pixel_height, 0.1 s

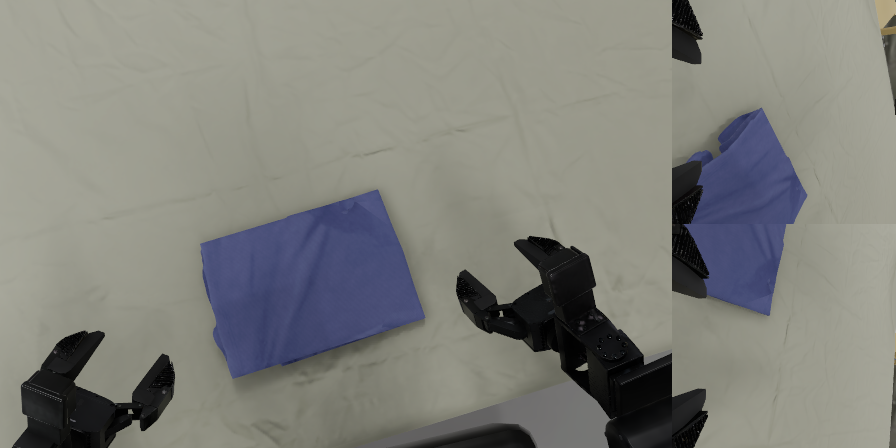R 208 896 211, -38 62 68, 88 0 48, 78. L -264 898 97, 28 59 76, 94 -2 -33, 82. Camera 1049, 0 96 27, 100 0 0

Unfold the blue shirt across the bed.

R460260158500499501499 L121344151500512501500
